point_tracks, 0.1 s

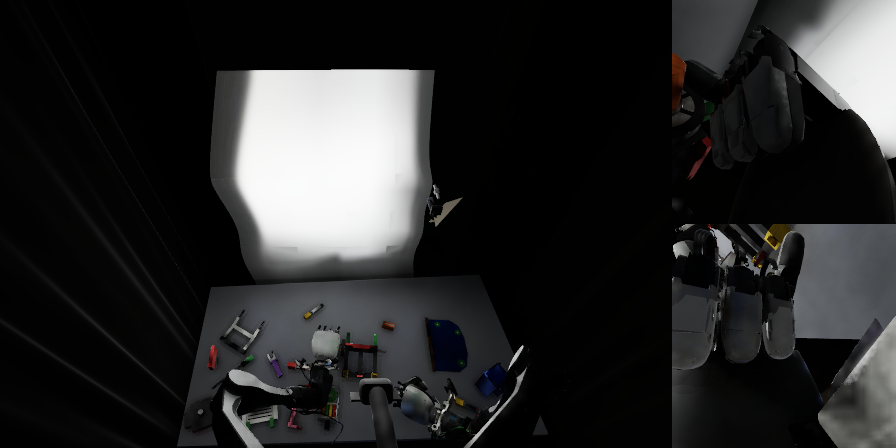R 260 544 1040, 4 38 92, 93 33 -18, 69, tips 28 123 76, 31 29 84, 25 75 10, 40 75 -2, 55 74 -18. L -6 454 1190, 65 27 71, 3 -94 33, 19, tips 35 -96 68, 35 -50 70, 16 -73 11, 31 -72 -4, 44 -72 -18. Camera 1193, -2 -71 -71
0: (424.2, 396.8, 0.929)
1: (403.1, 386.6, 1.048)
2: (429.7, 398.3, 1.032)
3: (0.028, 0.123, 0.076)
4: (0.031, 0.029, 0.084)
5: (0.025, 0.075, 0.010)
6: (0.040, 0.075, -0.002)
7: (0.055, 0.074, -0.018)
10: (311.5, 346.9, 1.105)
11: (334.5, 341.1, 1.197)
12: (334.1, 352.4, 1.184)
13: (0.035, -0.096, 0.068)
14: (0.035, -0.050, 0.070)
15: (0.016, -0.073, 0.011)
16: (0.031, -0.072, -0.004)
17: (0.044, -0.072, -0.018)

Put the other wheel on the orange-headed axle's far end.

0: (425.7, 405.9, 0.918)
1: (407.6, 391.9, 1.043)
2: (436.1, 407.8, 1.015)
4: (0.032, 0.029, 0.084)
10: (311.5, 346.9, 1.105)
11: (334.3, 343.9, 1.194)
12: (334.2, 349.6, 1.187)
